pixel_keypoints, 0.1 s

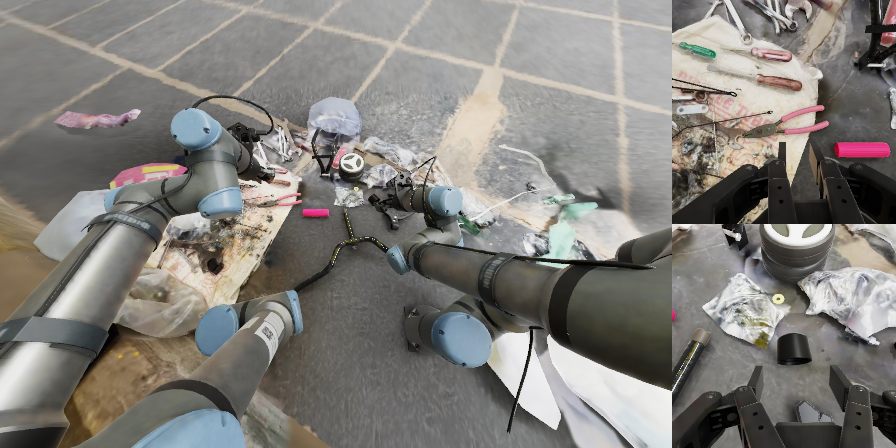R 190 -96 763, -30 -13 94, 84 -50 20, 64. L -248 -151 646, 2 6 100, 100 1 -2, 25. Camera 747, -2 -40 -92

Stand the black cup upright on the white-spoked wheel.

R565465502539471503554458500 L411416499434435500424435499
